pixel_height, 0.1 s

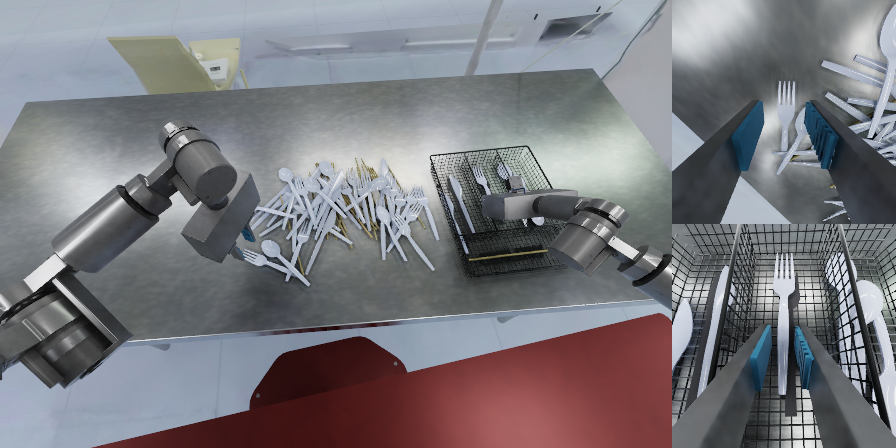R 370 633 437, -7 78 62, 99 0 12, 21. L -197 592 296, 0 100 0, 37 0 93, 36. Base. Head -11 60. Camera 657, -1 86 51, 100 1 0

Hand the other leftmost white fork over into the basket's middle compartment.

R494199024500500500499 L244246065500500500499 B500500500 E501500
